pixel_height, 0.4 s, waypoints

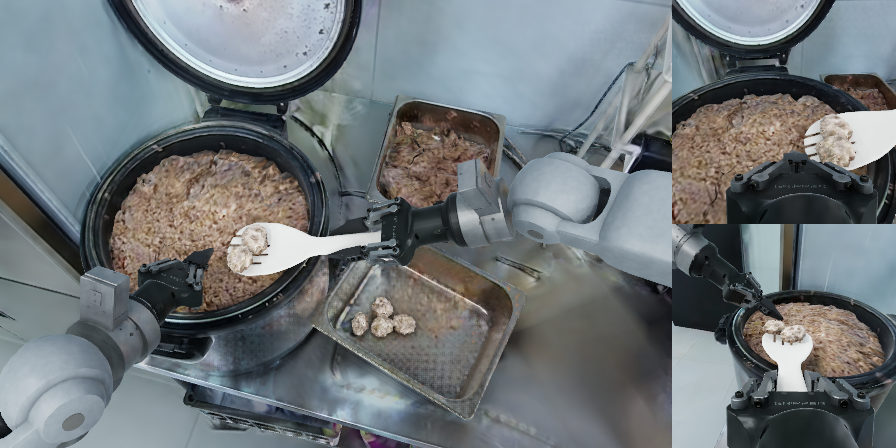R -2 617 337, -86 50 9, 9 -1 100, 33. L -187 646 341, 28 54 79, 94 0 -33, 0. Camera 951, 0 86 51, 100 0 0

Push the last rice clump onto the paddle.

R440253325501489512467 L210251305
